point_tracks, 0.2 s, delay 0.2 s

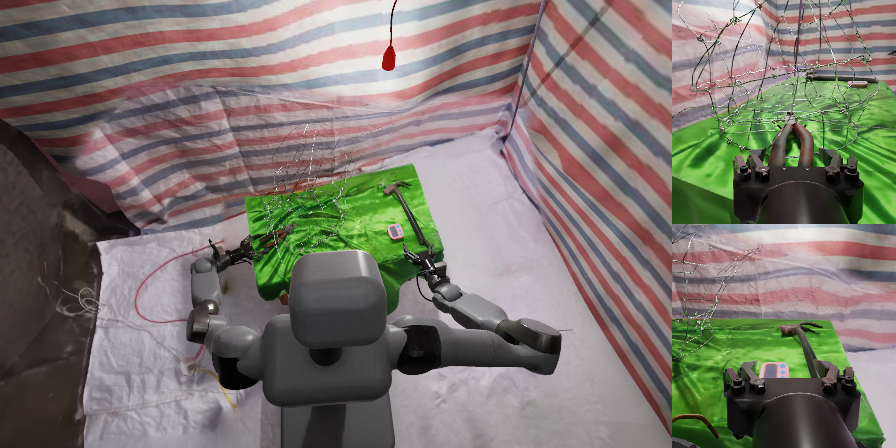R 310 68 1483, -26 -63 73, 96 -26 12, 77. L -298 75 1614, 79 -36 49, 57 73 -39, 73. Camera 1480, -2 -46 -89
0: (425.8, 261.7, 1.395)
1: (401.4, 244.1, 1.477)
2: (423.7, 237.7, 1.489)
10: (243.3, 251.9, 1.555)
11: (273.7, 249.0, 1.596)
12: (263.1, 233.2, 1.632)

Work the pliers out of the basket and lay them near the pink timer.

0: (425.7, 261.7, 1.395)
1: (401.4, 244.1, 1.477)
2: (423.7, 237.7, 1.489)
10: (243.7, 251.5, 1.556)
11: (271.1, 244.4, 1.607)
12: (266.5, 237.3, 1.623)
